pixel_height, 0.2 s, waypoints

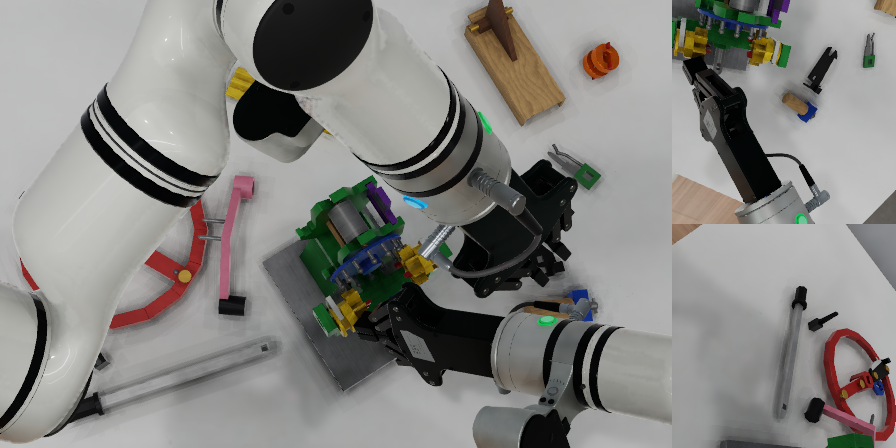R 28 815 141, -75 62 24, -39 -70 60, 1. L 133 638 155, 48 87 -13, 64 -25 73, 14. Camera 935, 0 96 27, 100 0 0

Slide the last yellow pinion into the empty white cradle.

R368322119500500500499 L542258298500500500499
